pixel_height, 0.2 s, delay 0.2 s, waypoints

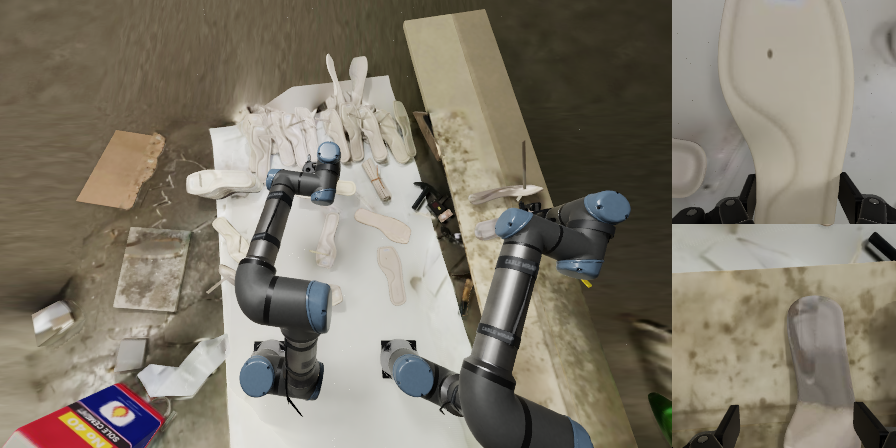R 588 901 163, 1 100 0, -11 0 99, 87. L -21 1142 403, 0 100 0, 2 0 100, 66. Camera 1215, 0 98 21, 100 0 0

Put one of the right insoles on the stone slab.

R520232314499499500501 L312184183500479500461
